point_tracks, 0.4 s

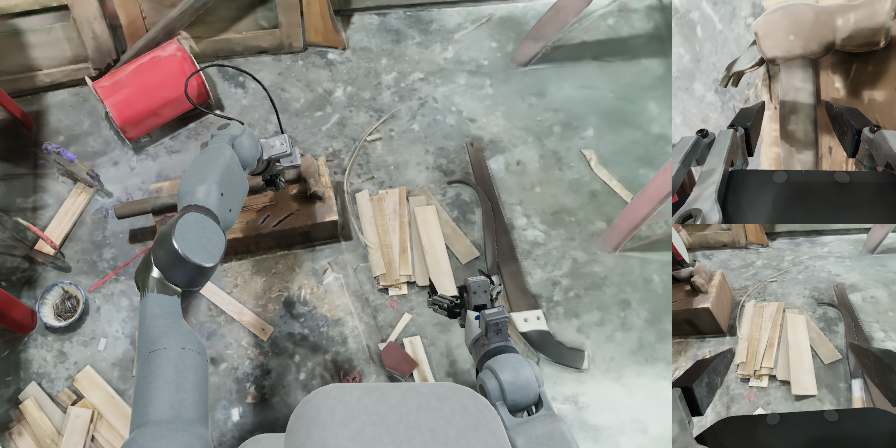R 238 100 1250, -15 -54 83, 98 -16 8, 101. L -126 -118 1452, 22 8 97, 22 97 -13, 55. Camera 1441, 1 -37 -93
0: (473.6, 312.7, 1.150)
1: (424.4, 278.6, 1.245)
2: (482.6, 268.6, 1.254)
10: (265.3, 165.0, 1.335)
11: (285.6, 189.1, 1.447)
12: (278.8, 158.4, 1.456)

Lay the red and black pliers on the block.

10: (261.4, 167.0, 1.287)
11: (282.7, 192.4, 1.399)
12: (276.5, 160.2, 1.409)
